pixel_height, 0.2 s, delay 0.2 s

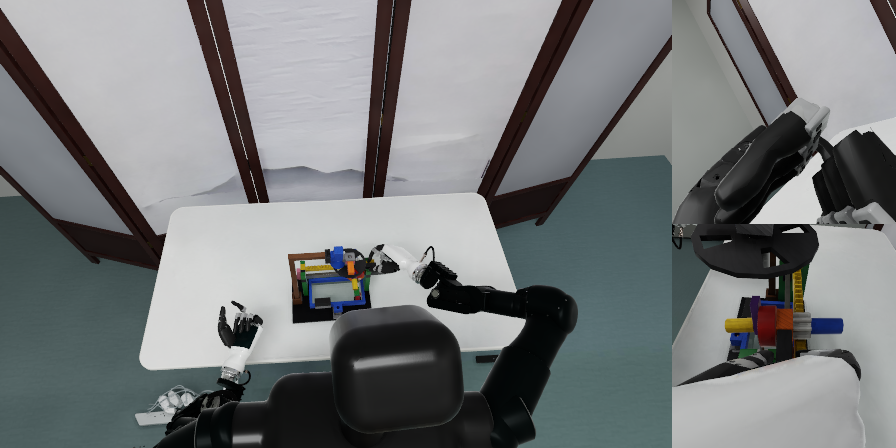R 89 1023 564, -83 56 -5, -10 -5 99, 19, tips -18 142 184, -14 179 188, -25 143 149, -46 148 144, -68 151 138. L -303 1016 438, -59 -34 73, 57 46 68, 26, tips 45 118 189, 45 184 194, 49 130 149, 69 134 140, 89 138 129. Camera 1182, -1 82 57, 100 1 0

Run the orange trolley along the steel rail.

R379261177500500500507t500500500i500500500 L228306166500500500505t500500500i500500500m500500500
